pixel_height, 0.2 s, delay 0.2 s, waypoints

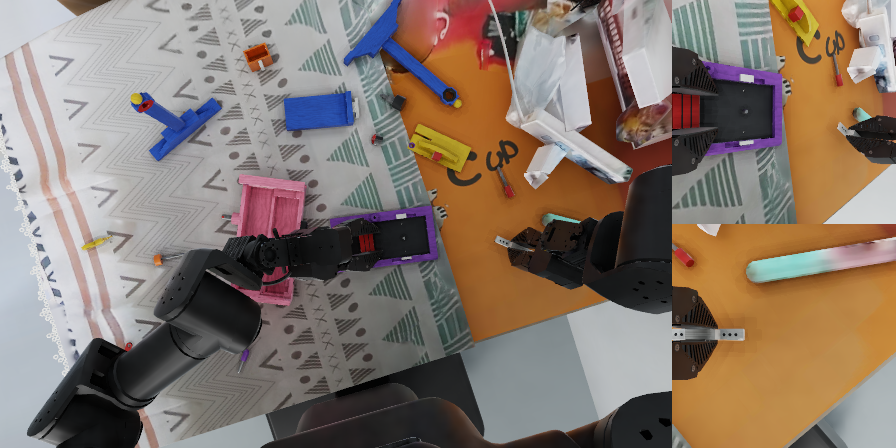R 322 756 -45, 1 100 1, -40 1 -92, 10. L 71 780 -37, 70 71 9, 12 0 -99, 31. Camera 808, 1 100 -1, 100 -1 0

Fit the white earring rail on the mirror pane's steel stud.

R464243046500470502490 L372243027500499499469
